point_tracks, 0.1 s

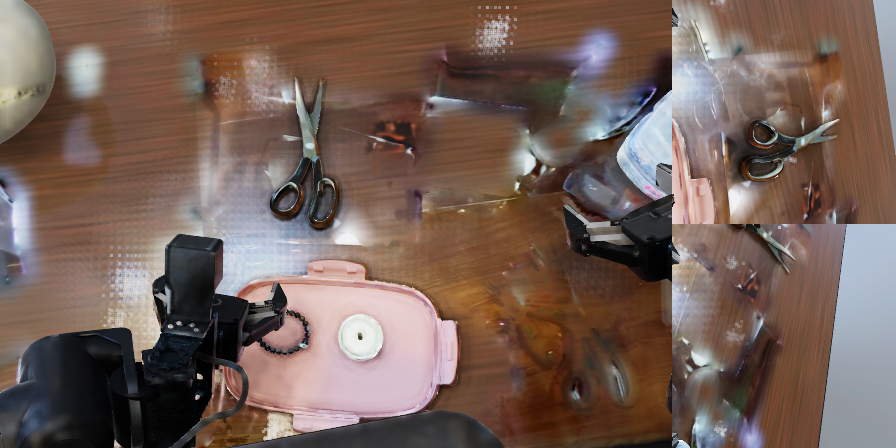R 291 -38 707, -31 -52 80, 92 -39 10, 107. L -124 65 770, 11 -44 89, 99 15 -5, 106. Camera 851, -3 -33 -94
0: (684.8, 249.2, 0.611)
1: (552.3, 211.0, 0.701)
2: (654.2, 166.7, 0.713)
10: (201.0, 339.5, 0.663)
11: (283.8, 287.4, 0.766)
12: (179.3, 270.7, 0.773)

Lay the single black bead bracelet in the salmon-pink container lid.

done
